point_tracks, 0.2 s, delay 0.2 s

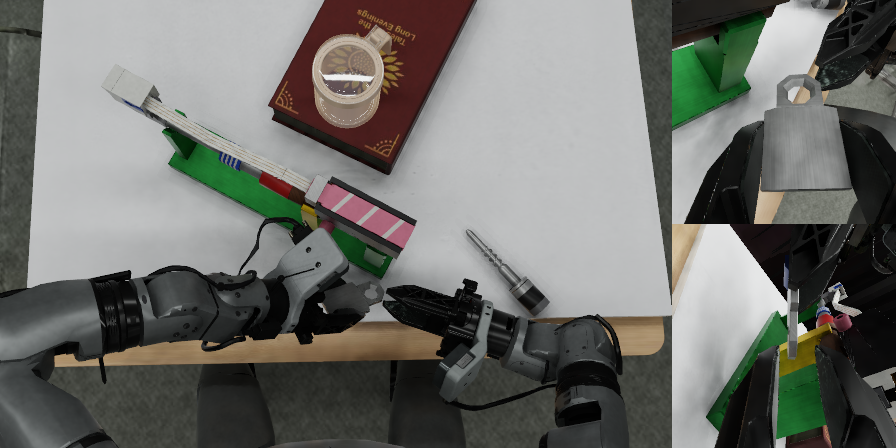R 65 85 847, -95 -30 9, 12 -64 -76, 20. L 12 83 836, 72 4 69, 46 72 -51, 42. Camera 952, 0 -18 -98
0: (499.2, 333.7, 0.836)
1: (391.5, 310.0, 0.862)
2: (398.1, 289.8, 0.832)
10: (260.7, 303.6, 0.752)
11: (360.1, 321.9, 0.820)
12: (334.0, 278.4, 0.852)

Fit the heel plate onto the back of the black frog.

0: (481.7, 328.6, 0.840)
1: (374.8, 305.3, 0.865)
2: (381.7, 283.6, 0.835)
10: (261.0, 303.8, 0.752)
11: (351.4, 307.0, 0.830)
12: (342.9, 292.9, 0.840)
